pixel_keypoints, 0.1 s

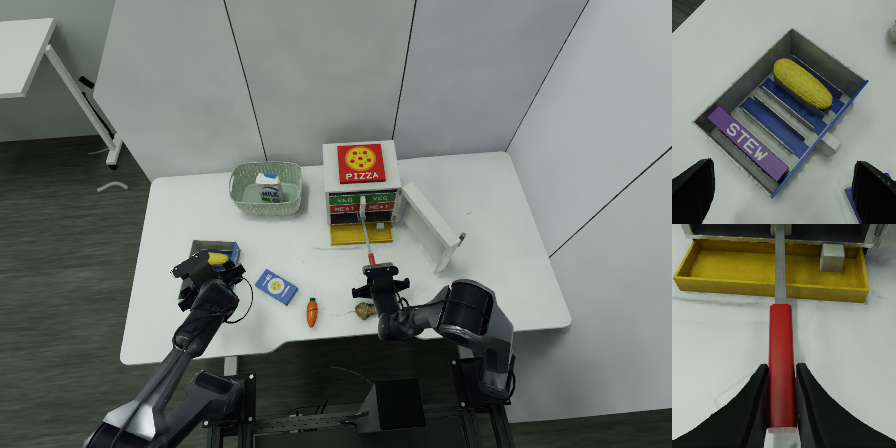R 106 131 1054, -12 -46 88, 99 -16 6, 14. L -296 134 913, -35 -5 94, 80 -53 27, 78. Camera 1038, -2 -48 -88

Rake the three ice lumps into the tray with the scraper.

R550622491535581493543579492 L379600500395566501356603499
